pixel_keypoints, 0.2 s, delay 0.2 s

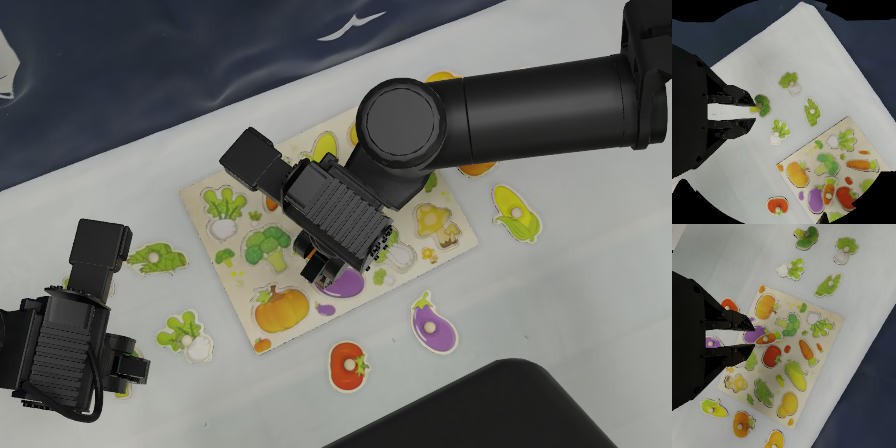R 3 36 1040, -1 23 97, 63 -75 18, 26. L -235 157 1004, 0 22 98, 99 15 -3, 25. Camera 1088, 0 -22 -98

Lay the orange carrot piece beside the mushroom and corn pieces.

R487507539474566534501517535 L257703500308721500263710500
